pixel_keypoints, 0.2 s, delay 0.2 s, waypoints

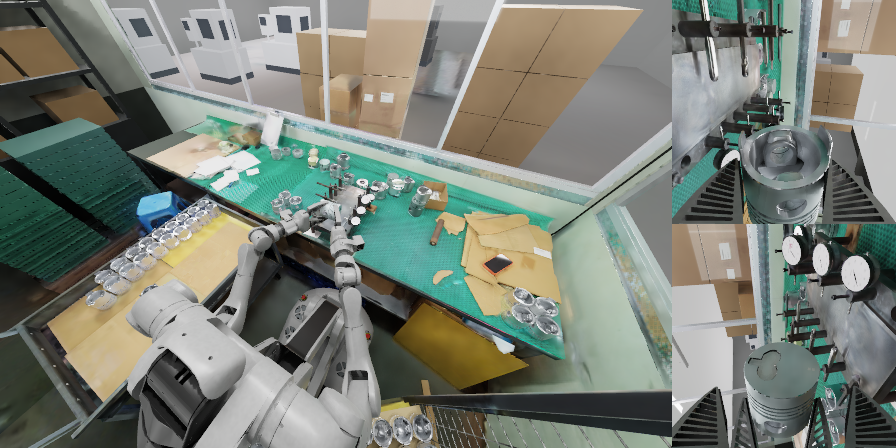R -7 -27 941, -15 -62 77, -7 78 62, 119. L -53 -65 976, 75 -37 55, 7 -78 -62, 82. Camera 1157, 0 -65 -76

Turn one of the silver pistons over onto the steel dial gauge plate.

R501505535498464532496498530 L469493499490472513489488487
